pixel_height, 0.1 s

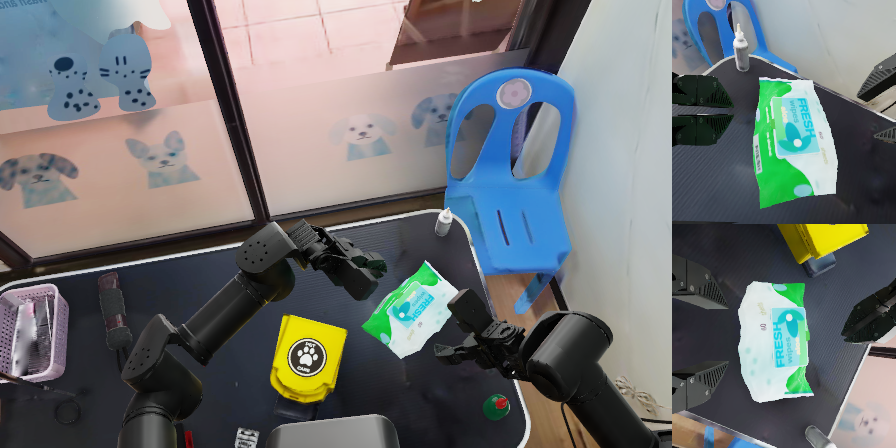R 217 1160 337, -31 89 32, 72 0 69, 64. L 71 1151 489, 55 80 23, -60 57 -56, 8. Camera 1281, -2 89 46, 100 2 0

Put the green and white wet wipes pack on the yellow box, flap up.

R451339119500500500501 L378269129500500500499
